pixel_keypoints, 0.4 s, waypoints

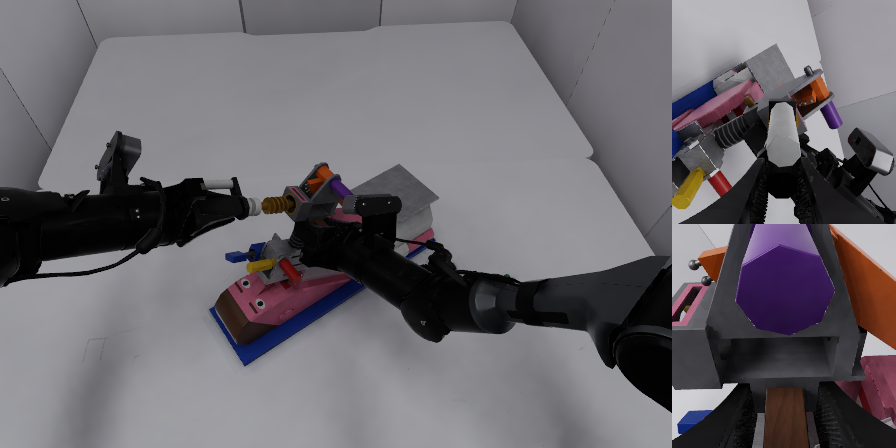R -34 3 659, -68 -40 61, 70 -10 71, 30. L -129 -17 550, 71 -11 70, 62 -38 -69, 15. Camera 688, 0 -64 -77

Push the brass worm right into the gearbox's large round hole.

R538560500471504516481502484 L294493512400472519393482501
